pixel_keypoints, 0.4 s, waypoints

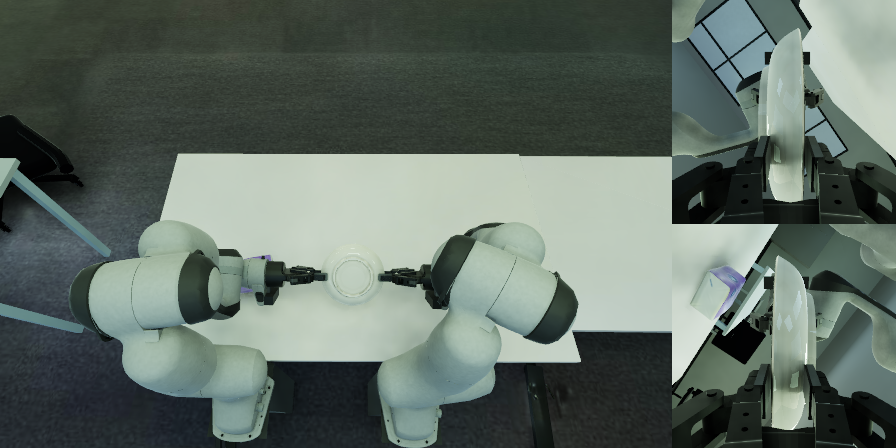R 139 150 1033, -100 -2 1, -2 11 -99, 23. L -42 148 1036, 100 2 -2, 3 -11 99, 24. Camera 1172, 0 -48 -88

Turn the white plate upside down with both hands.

R590579500547580494549575506 L444573501486578495485572508
